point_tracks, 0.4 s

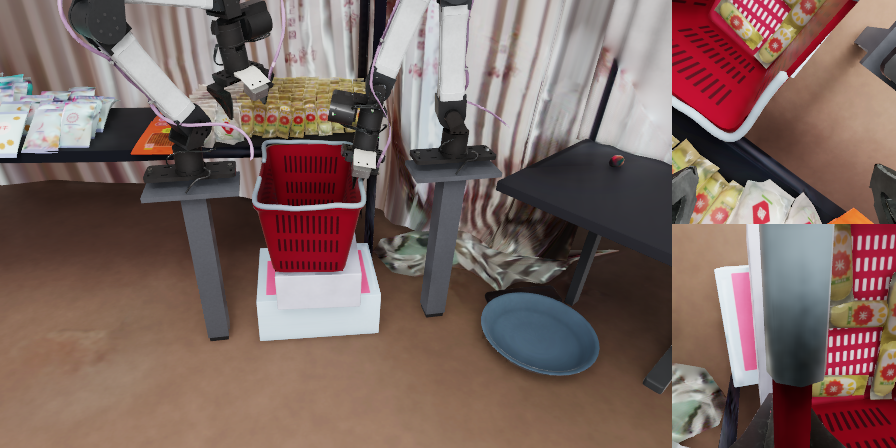R 51 -100 1172, -18 90 40, -98 -14 -13, 6. L -210 -278 1109, 11 77 62, -72 49 -48, 90. Camera 518, 0 -84 -54
0: (366.5, 137.0, 1.125)
1: (361.4, 184.7, 1.174)
2: (351.3, 183.1, 1.170)
10: (234.3, 55.3, 1.034)
11: (227.3, 115.0, 1.082)
12: (265.3, 97.6, 1.135)

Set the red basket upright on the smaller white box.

0: (369.1, 143.7, 1.134)
1: (364.7, 190.5, 1.184)
2: (356.9, 189.6, 1.181)
10: (234.3, 55.2, 1.034)
11: (227.4, 114.9, 1.082)
12: (265.4, 97.6, 1.135)
